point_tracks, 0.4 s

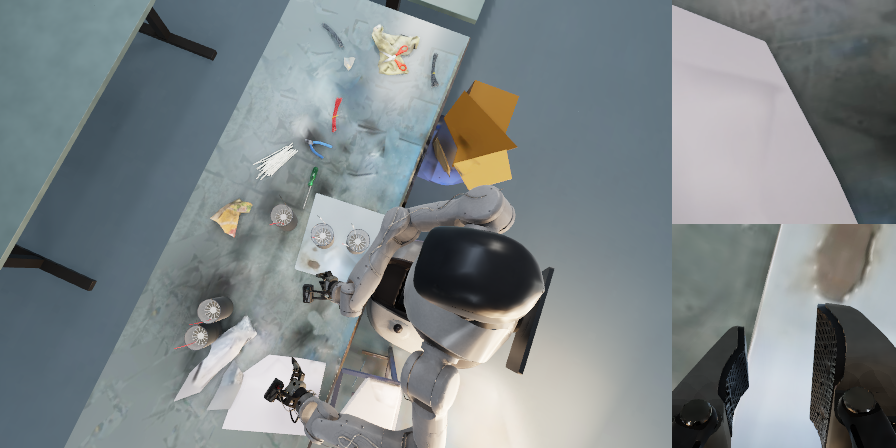R -60 225 1346, -47 -16 87, -1 -98 -19, 26. L -201 556 1205, -63 -31 71, 55 -83 13, 120. Camera 1424, -1 -16 -99
0: (335.0, 287.7, 1.242)
1: (321.6, 283.4, 1.350)
2: (321.4, 272.9, 1.342)
10: (299.9, 395.2, 1.120)
11: (292.5, 356.6, 1.214)
12: (271.3, 389.9, 1.196)

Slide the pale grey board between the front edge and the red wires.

0: (335.0, 288.7, 1.260)
1: (322.2, 283.6, 1.369)
2: (322.5, 273.3, 1.361)
10: (299.9, 395.1, 1.120)
11: (292.6, 356.5, 1.214)
12: (271.3, 389.9, 1.196)
